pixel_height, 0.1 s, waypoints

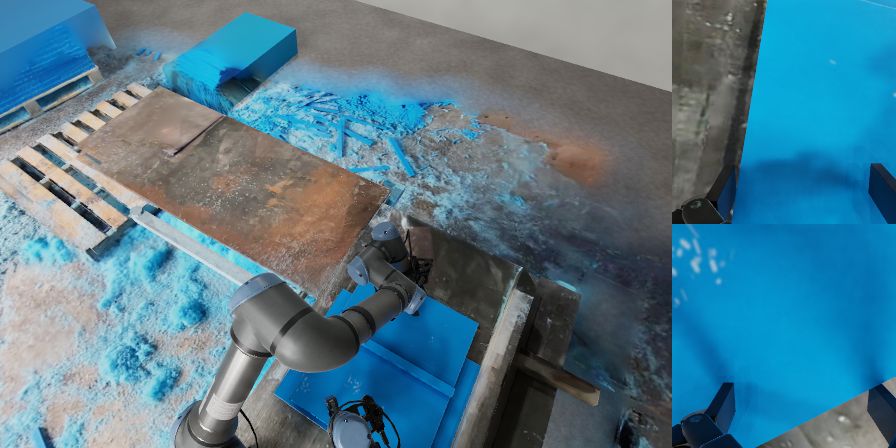R 6 1166 147, -8 98 19, 41 21 -89, 88. L 275 1164 495, 44 80 -40, -41 -22 -89, 86. Camera 1216, 0 82 57, 100 0 0

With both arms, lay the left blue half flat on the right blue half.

R338423049501499499499 L420306049499499500499
